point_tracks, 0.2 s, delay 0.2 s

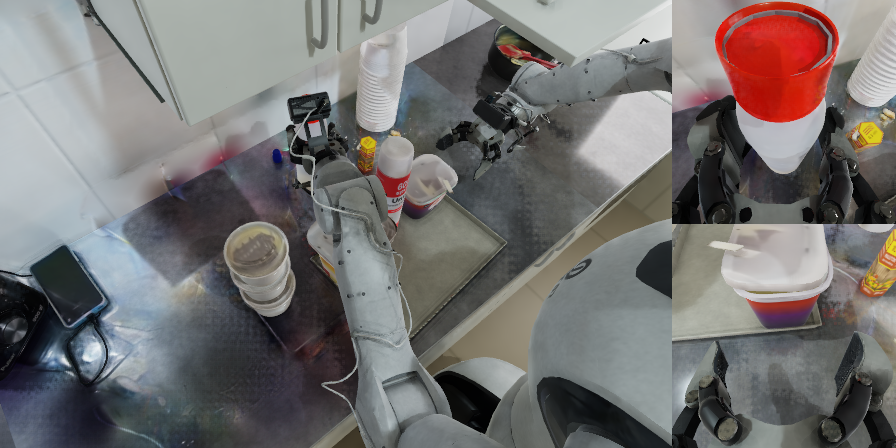R 260 -135 970, -74 67 2, -60 -69 41, 107. L -49 -177 860, -29 -61 74, 95 -25 17, 68. Camera 820, 1 -52 -85
0: (495.2, 125.9, 0.967)
1: (475.3, 181.4, 0.944)
2: (434.0, 144.8, 0.995)
10: (327.7, 165.0, 0.772)
11: (332.2, 128.5, 0.868)
12: (288.8, 138.4, 0.853)

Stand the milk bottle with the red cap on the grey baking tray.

0: (495.2, 125.9, 0.967)
1: (475.3, 181.5, 0.943)
2: (433.9, 144.8, 0.996)
10: (325.3, 156.4, 0.743)
11: (325.0, 120.3, 0.838)
12: (286.1, 130.2, 0.824)
